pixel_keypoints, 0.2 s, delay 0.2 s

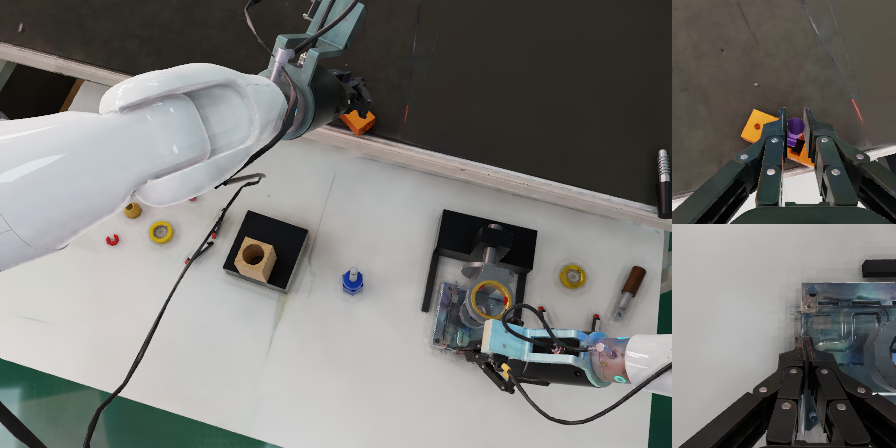R 214 214 894, -55 16 82, 25 -91 34, 2. L 21 -194 738, 32 -33 89, 88 44 -15, 14. Camera 931, 0 -35 -94

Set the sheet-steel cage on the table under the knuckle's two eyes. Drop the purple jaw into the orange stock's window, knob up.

R687693501627696502628681500 L486304500522294501508285499
